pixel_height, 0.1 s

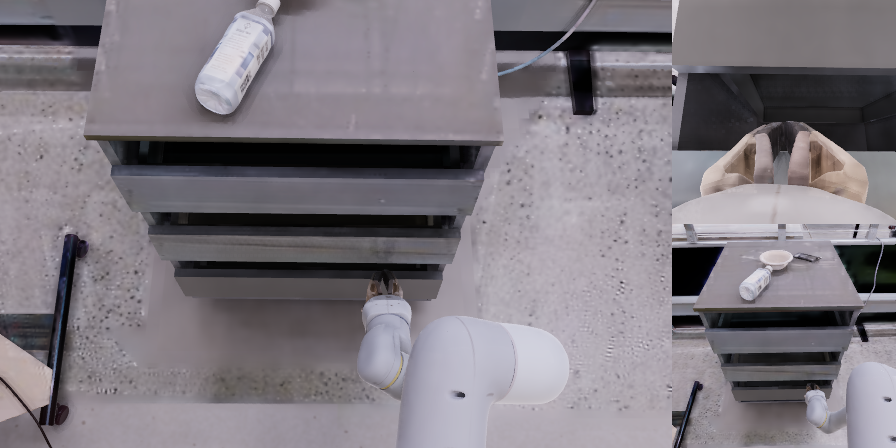R 95 1403 494, -1 54 84, -100 0 -1, 0. Camera 1693, 0 92 40, 100 0 0

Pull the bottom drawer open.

R382283257500500501500
